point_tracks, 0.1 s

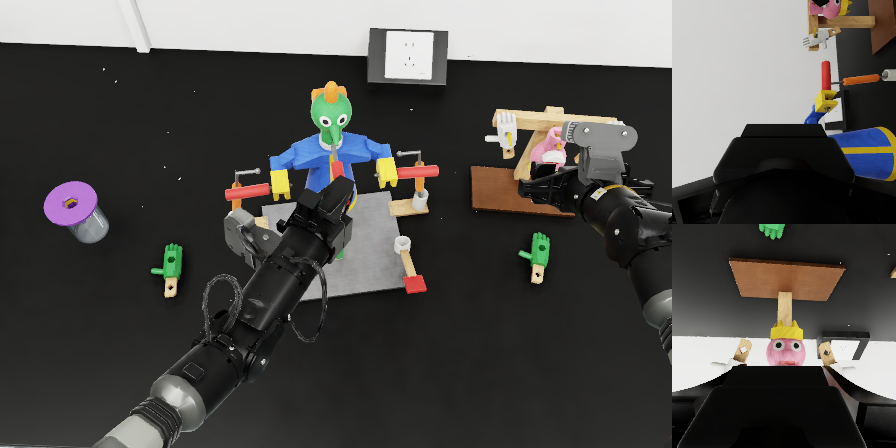R 315 -74 795, 2 -37 93, -100 -2 2, 70. L 7 -38 687, 50 -75 43, -1 49 87, 13. Camera 824, 1 -49 -87
0: (597.9, 199.8, 0.684)
1: (596.1, 171.3, 0.795)
2: (530.7, 170.4, 0.796)
10: (288.4, 270.6, 0.635)
11: (341.9, 199.3, 0.702)
12: (342.6, 184.1, 0.673)

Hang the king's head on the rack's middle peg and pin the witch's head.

0: (598.1, 199.8, 0.684)
1: (596.4, 171.2, 0.795)
2: (530.7, 170.2, 0.796)
10: (287.8, 268.8, 0.636)
11: (341.3, 195.0, 0.697)
12: (341.7, 185.8, 0.680)
